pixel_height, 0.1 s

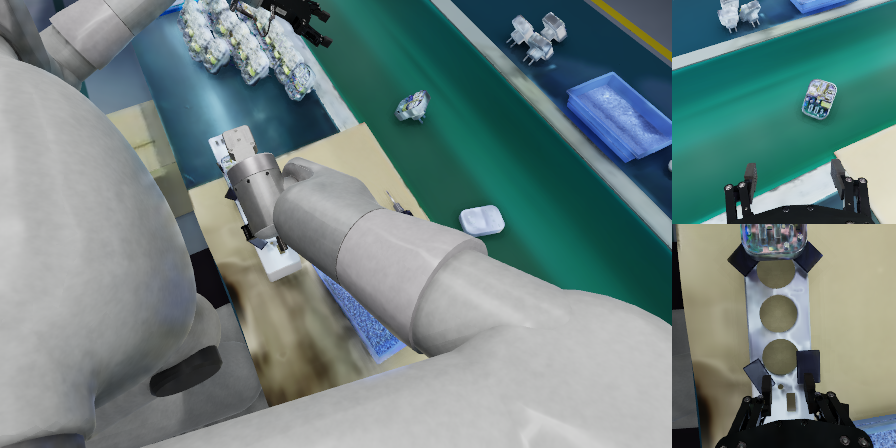R -119 616 318, -15 93 33, 90 -1 44, 30. L -25 508 721, 82 57 8, 8 3 -100, 71. Camera 701, 0 88 47, 100 0 0

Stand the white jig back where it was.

R258225084504500503499
